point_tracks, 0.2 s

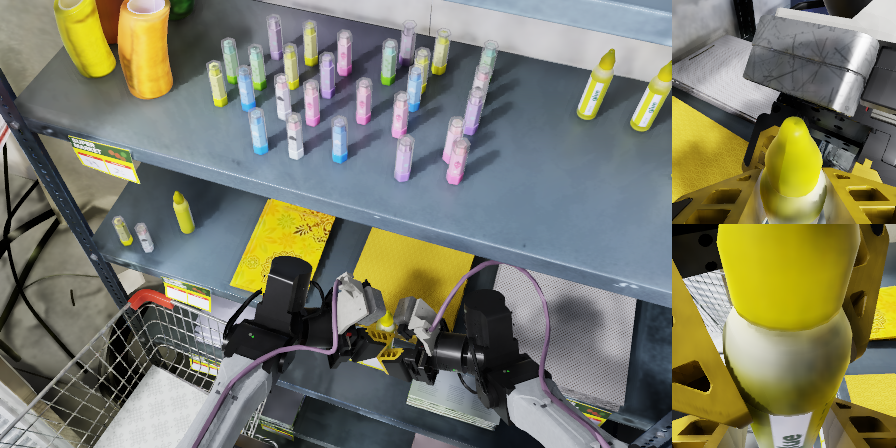R 76 185 1040, -88 -5 47, 34 -76 56, 37. L 72 156 1000, 92 6 39, 19 79 -58, 28. Camera 1124, 0 -57 -82
0: (459.0, 353.1, 0.984)
1: (379.2, 358.1, 1.024)
2: (390.0, 327.0, 1.056)
10: (309.6, 327.5, 0.954)
11: (388.0, 341.8, 0.986)
12: (380.4, 313.5, 1.014)

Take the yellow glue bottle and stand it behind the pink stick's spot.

0: (459.0, 353.1, 0.984)
1: (377.3, 363.6, 1.019)
2: (391.7, 321.9, 1.061)
10: (308.8, 327.3, 0.953)
11: (386.5, 338.3, 0.988)
12: (380.2, 315.5, 1.011)
